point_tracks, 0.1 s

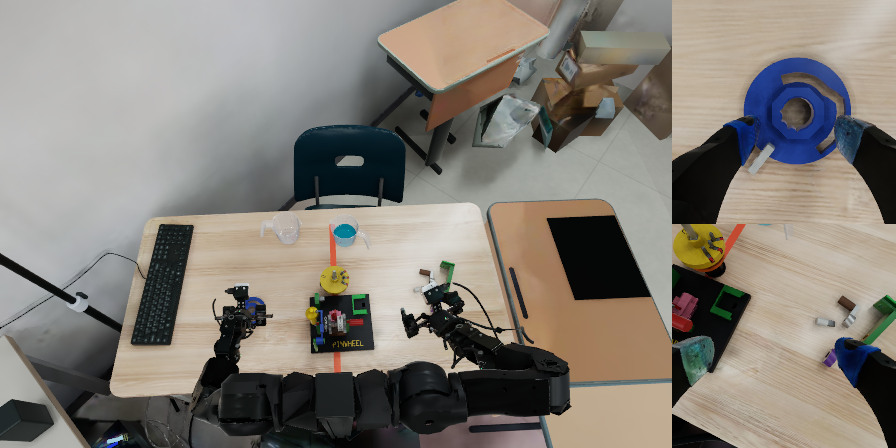R 219 209 1077, -32 -24 91, 90 -39 21, 91. L -267 269 1255, 0 0 100, 100 -4 0, 55. Camera 1242, -2 -50 -87
0: (444.1, 323.8, 0.967)
1: (400.6, 311.8, 1.065)
2: (436.2, 293.6, 1.088)
10: (240.9, 319.9, 1.135)
11: (262.1, 310.2, 1.255)
12: (237.8, 311.3, 1.255)

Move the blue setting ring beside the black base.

0: (444.1, 323.8, 0.967)
1: (400.5, 311.8, 1.065)
2: (436.3, 293.5, 1.088)
10: (241.6, 319.6, 1.142)
11: (263.1, 309.7, 1.262)
12: (238.6, 310.6, 1.263)
